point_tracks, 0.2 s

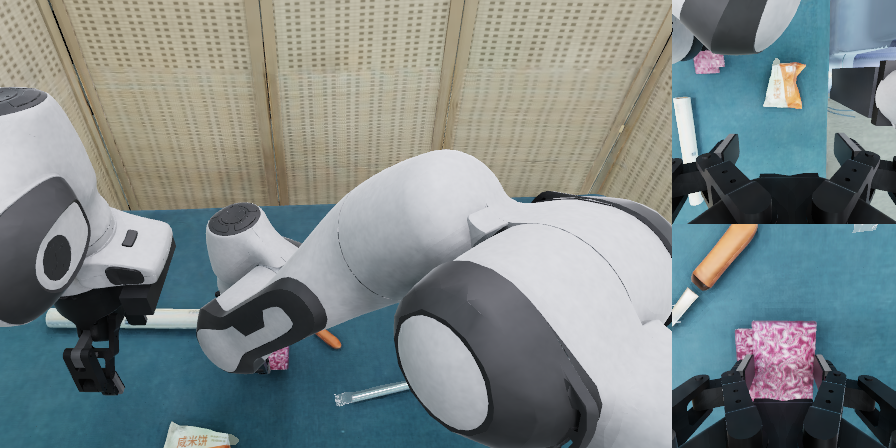R -125 222 893, 2 70 71, 3 71 -70, 52. L -245 150 599, 1 73 68, 0 68 -73, 85. Camera 835, -1 -70 -71
0: (255.4, 311.6, 0.807)
1: (265.8, 333.6, 0.918)
2: (263.1, 370.5, 0.867)
10: (91.6, 285.7, 0.517)
11: (111.9, 394.0, 0.560)
12: (139.2, 315.9, 0.637)

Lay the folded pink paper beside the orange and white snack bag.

0: (264.5, 325.2, 0.785)
1: (273.6, 348.3, 0.893)
2: (271.5, 381.7, 0.849)
